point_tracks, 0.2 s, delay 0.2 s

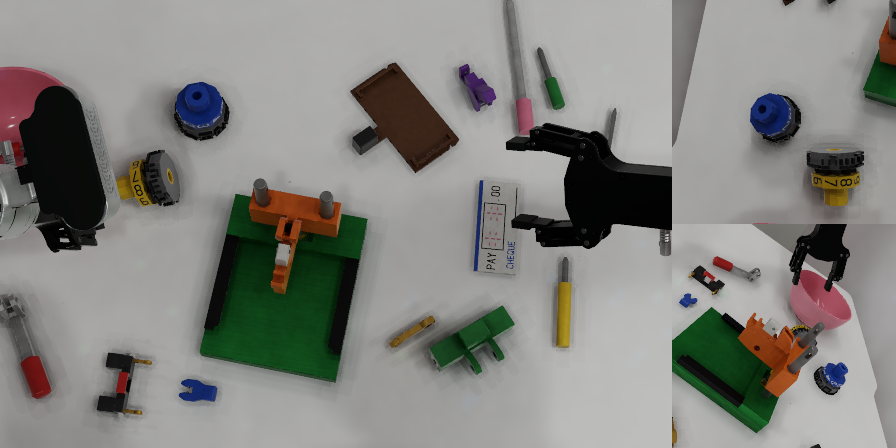R 156 -33 913, -80 -11 59, -11 -94 -33, 62. L -222 -27 976, 18 -7 98, 24 97 3, 57. Camera 1035, 0 -30 -95
0: (670.5, 198.2, 0.842)
1: (529.7, 230.5, 0.926)
2: (524.0, 135.1, 0.899)
10: (18.4, 199.8, 0.858)
11: (92.0, 236.0, 0.977)
12: (70.0, 150.1, 0.975)

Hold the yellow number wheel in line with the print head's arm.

0: (670.5, 198.4, 0.842)
1: (529.7, 230.5, 0.926)
2: (524.1, 135.0, 0.899)
10: (53.5, 191.6, 0.895)
11: (119.9, 228.3, 1.014)
12: (99.0, 146.0, 1.012)
